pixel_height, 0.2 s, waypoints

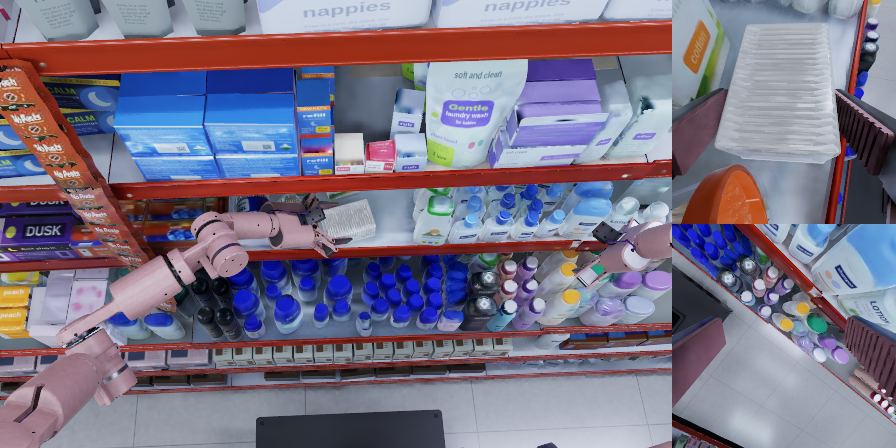R 462 1043 402, -2 96 27, 73 -17 67, 81. L 6 1156 520, 68 66 32, 34 9 -93, 71. Camera 1188, 0 91 41, 100 0 0

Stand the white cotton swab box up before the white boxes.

R590257144500496499500 L341223033499500500482
